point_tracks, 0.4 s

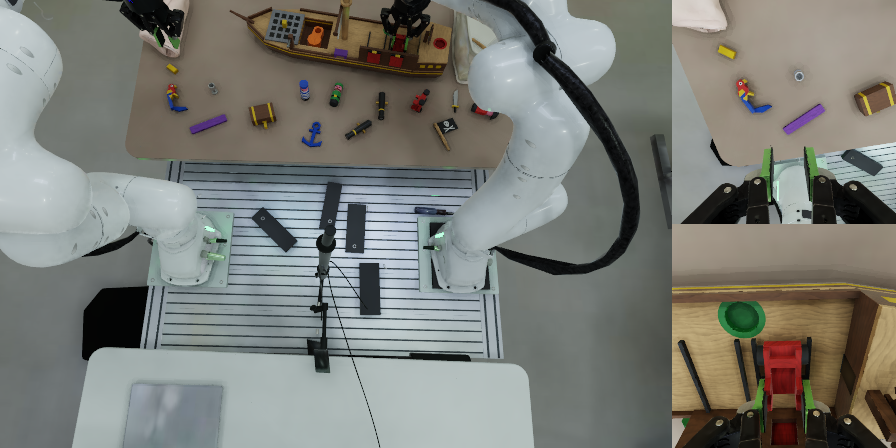R 186 -532 1090, -4 40 91, 98 18 -4, 32. L -397 -435 881, -1 24 97, 98 20 -4, 30. Camera 1003, 1 -25 -97
0: (408.4, 3.2, 0.980)
1: (390.7, 40.6, 1.091)
2: (408.3, 43.5, 1.089)
10: (143.2, -2.3, 0.765)
11: (178.4, 41.9, 0.880)
12: (157.9, 38.1, 0.882)

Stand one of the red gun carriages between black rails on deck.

0: (408.3, 2.9, 0.980)
1: (388.0, 39.8, 1.091)
2: (410.9, 43.6, 1.089)
10: (149.0, 1.7, 0.773)
11: (185.8, 45.1, 0.889)
12: (157.2, 42.6, 0.888)
